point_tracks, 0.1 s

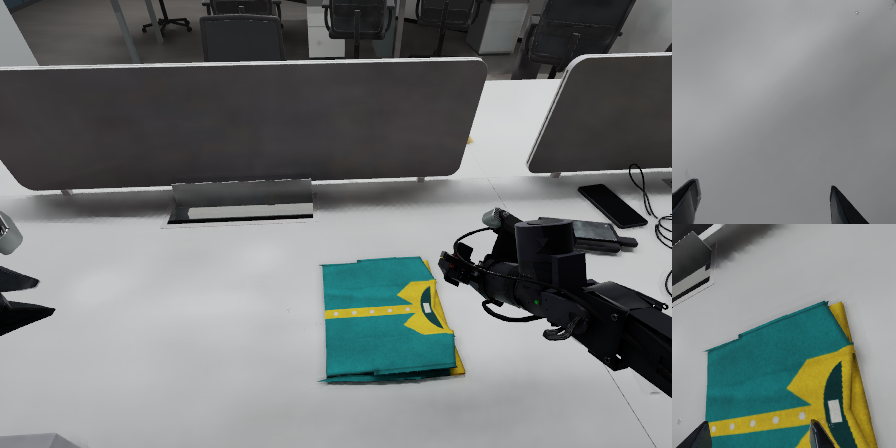R 198 75 592, -33 -6 94, 85 41 33, 49. L -398 97 468, 44 24 87, 75 45 -50, 67. Camera 621, 0 -72 -69
0: (512.1, 284.7, 0.479)
1: (439.1, 261.2, 0.581)
2: (469.6, 276.6, 0.603)
10: (-103.0, 290.3, 0.364)
11: (45.4, 316.0, 0.447)
12: (24.1, 279.9, 0.490)

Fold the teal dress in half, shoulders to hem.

0: (511.4, 279.8, 0.446)
1: (434.3, 267.1, 0.552)
2: (473.5, 278.6, 0.571)
10: (-102.9, 290.5, 0.364)
11: (45.5, 316.2, 0.447)
12: (24.1, 280.1, 0.490)
